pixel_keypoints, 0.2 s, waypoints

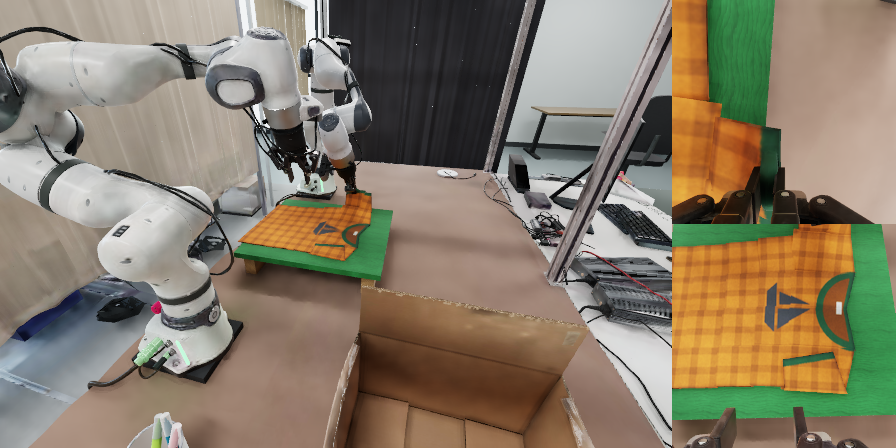R -101 -126 794, 9 65 76, 97 12 -22, 44. L 74 -141 1186, 28 52 80, 11 -85 52, 12. Camera 649, 0 -87 -49

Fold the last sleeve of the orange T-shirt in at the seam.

R455377500454431499474434501 L511425496518451495518457500
